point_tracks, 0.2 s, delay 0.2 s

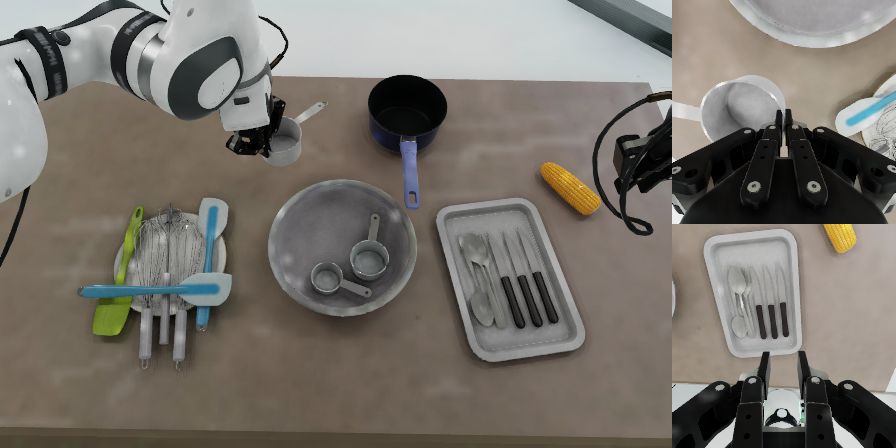R 389 -53 559, 0 45 89, 100 -4 2, 27. L -132 -137 792, 3 42 91, -59 74 -32, 5. Camera 790, 0 -45 -89
0: (706.0, 122.4, 0.452)
1: (617.1, 184.0, 0.559)
2: (653.0, 182.6, 0.560)
10: (250.4, 106.1, 0.683)
11: (260.0, 154.3, 0.788)
12: (268.9, 144.8, 0.796)

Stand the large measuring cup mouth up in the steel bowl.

0: (706.2, 122.2, 0.452)
1: (617.2, 183.9, 0.559)
2: (653.1, 182.5, 0.560)
10: (275.9, 166.0, 0.627)
11: (283.5, 208.2, 0.732)
12: (291.0, 199.9, 0.739)
